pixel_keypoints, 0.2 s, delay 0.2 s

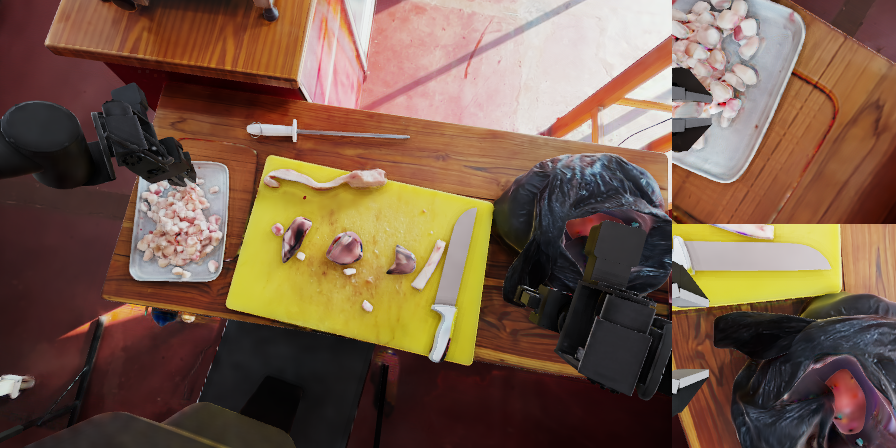R 345 128 535, 25 4 97, 92 29 -25, 54. L -328 -101 699, 0 19 98, 92 -39 8, 14. Camera 734, 0 -19 -98

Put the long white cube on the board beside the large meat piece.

R739640500680602501731627499 L325400485361428487350436488
